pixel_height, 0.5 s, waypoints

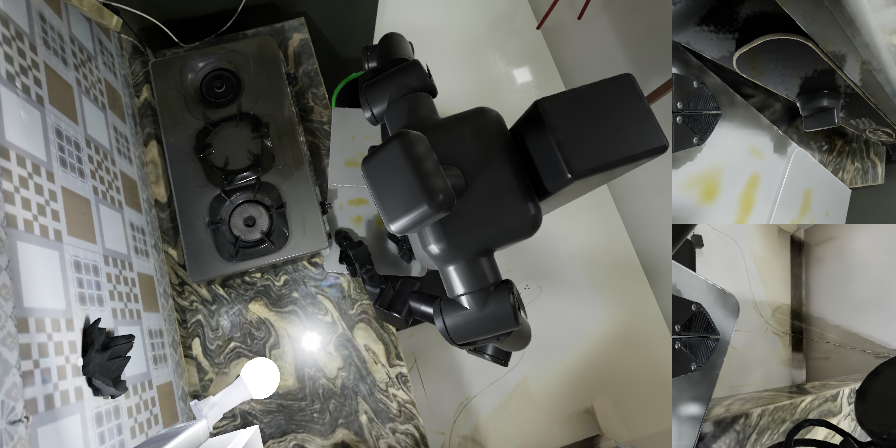R 222 1349 198, 22 68 -70, -96 0 -30, 0. L 12 1371 278, -41 55 73, 88 2 48, 0. Camera 1394, 0 97 22, 100 0 0

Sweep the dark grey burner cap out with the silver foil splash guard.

R408258045 L341235012499500497500
